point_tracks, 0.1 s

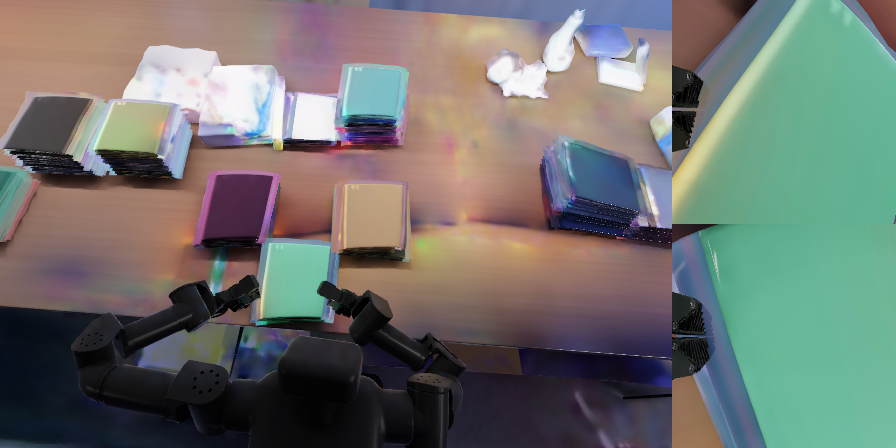R -21 281 1314, -41 11 91, 43 -85 30, 0. L -285 252 1325, 39 1 92, 52 82 -24, 0. Camera 1331, 1 -45 -89
0: (344.1, 302.6, 1.205)
1: (329.1, 302.1, 1.311)
2: (331.5, 297.1, 1.317)
10: (239.4, 296.8, 1.215)
11: (261.3, 293.5, 1.323)
12: (258.8, 288.9, 1.328)

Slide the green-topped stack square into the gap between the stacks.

0: (343.6, 288.3, 1.223)
1: (328.5, 288.8, 1.329)
2: (330.8, 283.9, 1.335)
10: (243.2, 282.7, 1.233)
11: (264.9, 280.3, 1.341)
12: (262.4, 275.7, 1.345)
